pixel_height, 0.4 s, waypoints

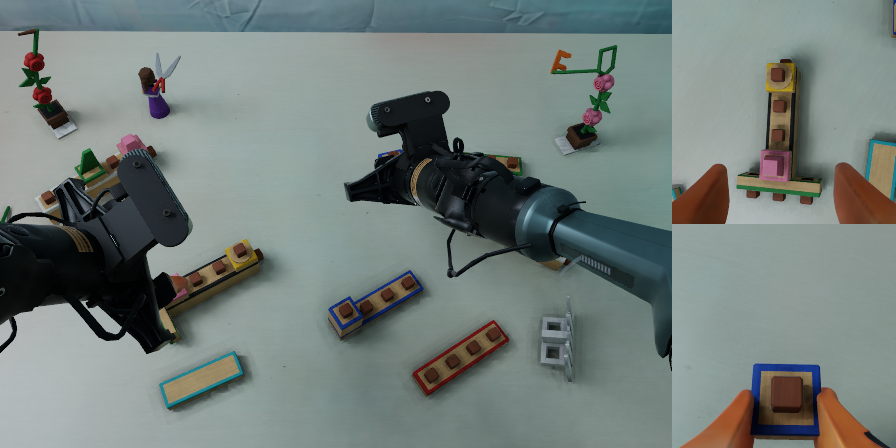R 90 598 409, -19 75 64, 96 1 28, 31. L -159 505 234, 25 87 43, 55 24 -80, 53. Camera 706, 2 88 48, 100 -2 0

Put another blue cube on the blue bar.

R408259091501470505469 L158261201500500500501
